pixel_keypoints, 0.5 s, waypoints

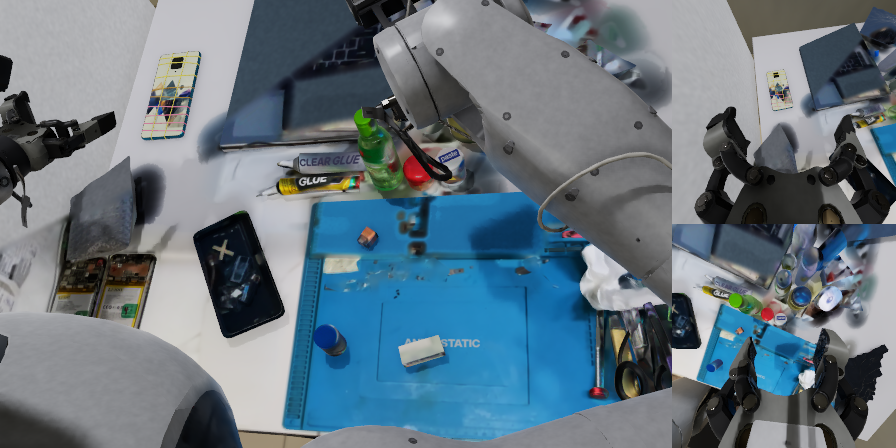R 112 -140 740, 10 -8 99, 88 -46 -13, 84. L -340 -146 900, 38 -58 72, 92 13 -38, 121. Camera 820, -27 -42 -86

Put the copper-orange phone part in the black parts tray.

R589371536551435524612360539 L149383475258310470175300472
